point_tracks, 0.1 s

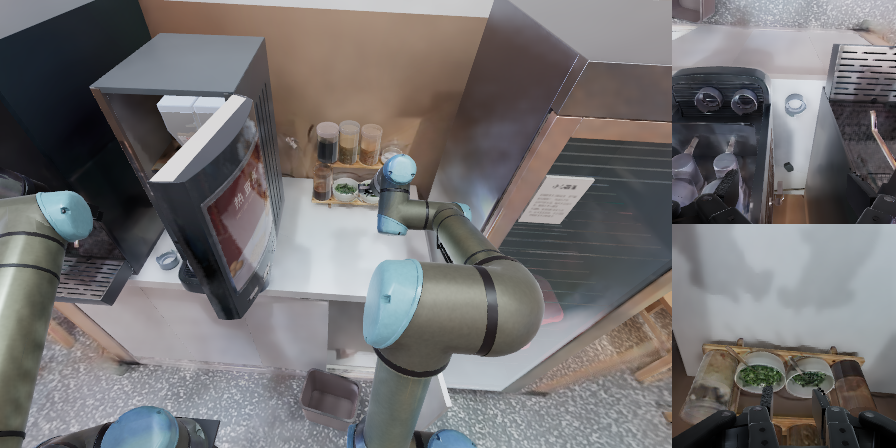R 129 -106 1066, -9 8 99, -99 4 -10, 35. L -574 -17 712, 0 22 98, -100 -5 1, 88. Camera 969, 3 -68 -73
0: (382.7, 185.3, 0.947)
1: (382.2, 192.2, 1.069)
2: (366.1, 192.7, 1.064)
10: (31.0, 200.7, 0.595)
11: (57.2, 215.0, 0.712)
12: (104.7, 217.6, 0.711)

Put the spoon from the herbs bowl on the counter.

0: (375.0, 182.3, 1.015)
1: (374.8, 188.1, 1.137)
2: (359.7, 188.8, 1.131)
